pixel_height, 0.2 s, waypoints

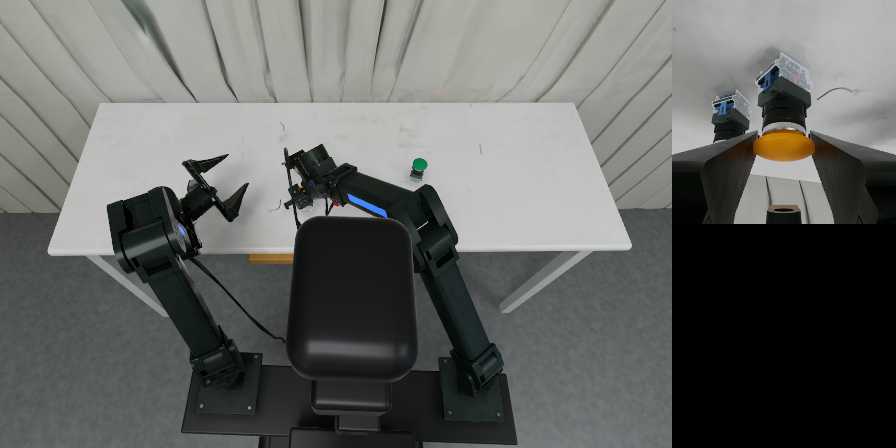R -66 891 586, -37 82 44, -80 -4 -60, 40. L -224 774 560, 66 -1 75, 44 81 -38, 83. Camera 974, 1 88 48, 100 -2 0

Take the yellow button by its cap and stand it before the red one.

R305194067500499497460 L235172200500500500501
